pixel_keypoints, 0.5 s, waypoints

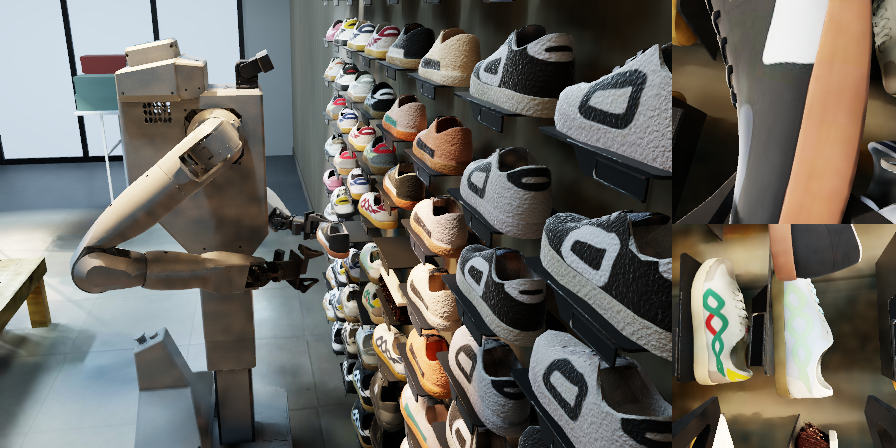R -57 132 1817, 80 -5 60, 20 -92 -34, 89. L -23 16 2149, 88 12 -45, -5 98 18, 44. Camera 949, 0 -94 -34

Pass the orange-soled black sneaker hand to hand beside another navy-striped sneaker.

R449569500478589501485538499 L465485541492494545493487548
